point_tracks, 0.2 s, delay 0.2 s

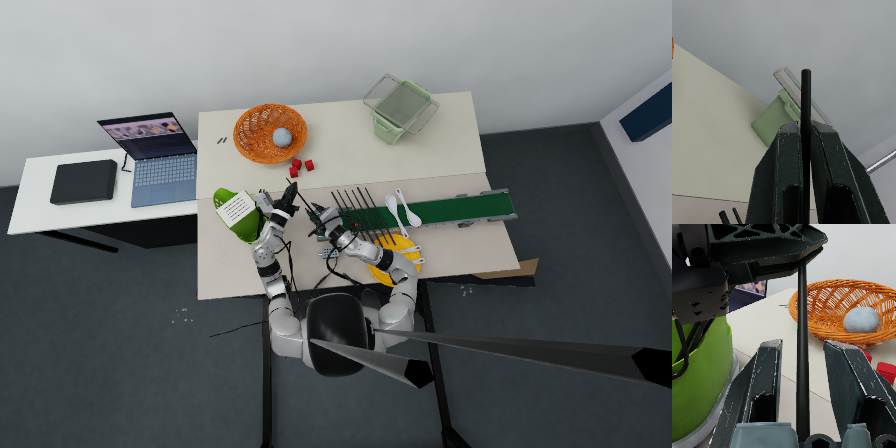R -76 -49 834, -71 -66 27, 71 -67 23, 21. L -125 -115 814, 36 -90 24, 58 2 -81, 5. Camera 987, -1 -30 -95
0: (338.9, 234.2, 0.802)
1: (306.0, 212.5, 0.829)
2: (315.9, 203.7, 0.839)
10: (277.4, 221.7, 0.786)
11: (295.9, 185.1, 0.804)
12: (292.1, 185.9, 0.824)

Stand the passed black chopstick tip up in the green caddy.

0: (344.7, 233.0, 0.791)
1: (312.6, 211.4, 0.829)
2: (323.1, 203.0, 0.840)
10: (263.9, 225.1, 0.757)
11: (281.3, 185.9, 0.771)
12: (277.7, 186.1, 0.786)
